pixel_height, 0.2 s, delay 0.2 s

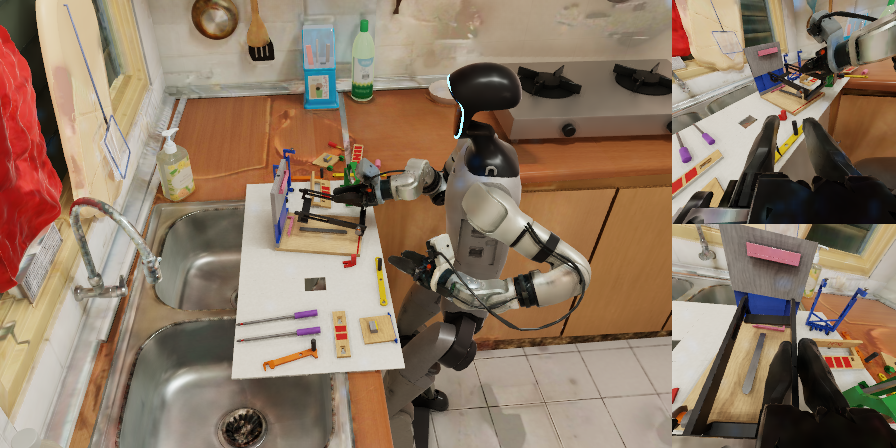R 8 830 1100, -95 27 12, 9 -12 99, 6. L 138 828 887, -70 10 71, 71 18 68, 25. Camera 919, 0 64 77, 100 0 0

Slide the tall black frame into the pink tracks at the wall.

R337188115516494520494 L397248096494520515499
